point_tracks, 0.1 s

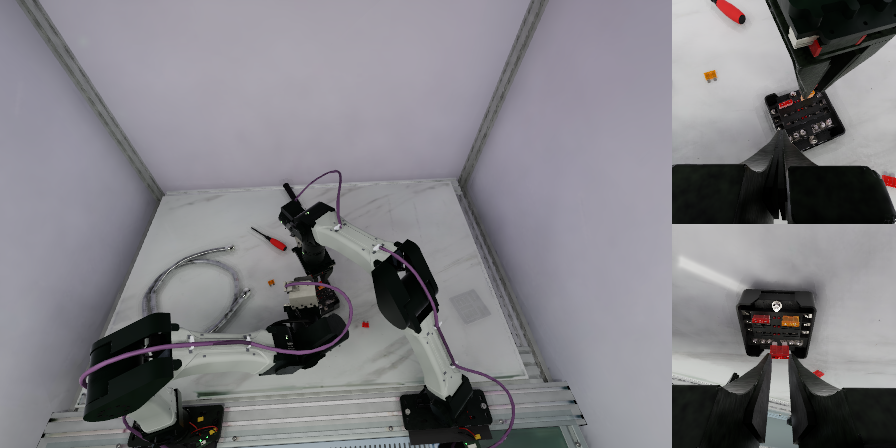R -49 157 842, -7 56 82, 89 -34 31, 18. L -74 205 798, -7 -51 86, 99 -12 1, 0. Camera 842, -1 -62 -78
0: (319.6, 260.5, 0.744)
1: (312.1, 283.6, 0.837)
2: (324.5, 278.1, 0.848)
10: (307.4, 341.3, 0.695)
11: (311.6, 302.2, 0.798)
12: (304.0, 303.2, 0.798)

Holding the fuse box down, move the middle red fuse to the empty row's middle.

0: (320.8, 264.4, 0.763)
1: (318.4, 286.5, 0.857)
2: (324.8, 283.4, 0.863)
10: (299.5, 348.3, 0.691)
11: (303.4, 308.4, 0.795)
12: (295.6, 309.2, 0.793)
